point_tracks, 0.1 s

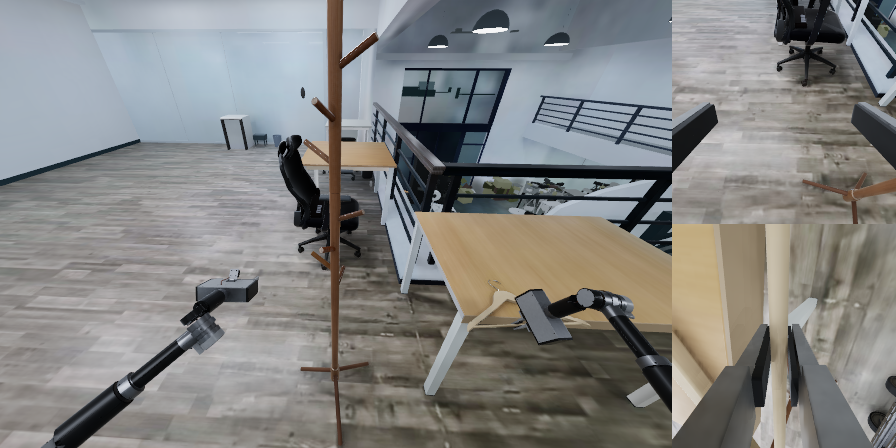R 660 373 837, -3 60 80, 5 80 -60, 8. L -329 196 822, 1 -5 100, 100 2 -1, 81. Base. Head 0 32. Camera 1519, 0 -84 -54
0: (540.6, 316.6, 0.741)
1: (514.4, 321.7, 0.845)
2: (518.4, 329.9, 0.828)
10: (228.6, 289.9, 0.702)
11: (258.7, 278.8, 0.821)
12: (230.6, 278.2, 0.823)
base: (0.000, 0.000, 0.000)
head: (0.000, 0.559)

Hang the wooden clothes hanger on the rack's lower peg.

0: (544.5, 314.9, 0.724)
1: (516.4, 318.4, 0.831)
2: (518.9, 324.3, 0.820)
10: (228.6, 289.9, 0.702)
11: (258.8, 278.8, 0.821)
12: (230.5, 278.2, 0.823)
base: (0.000, 0.000, 0.001)
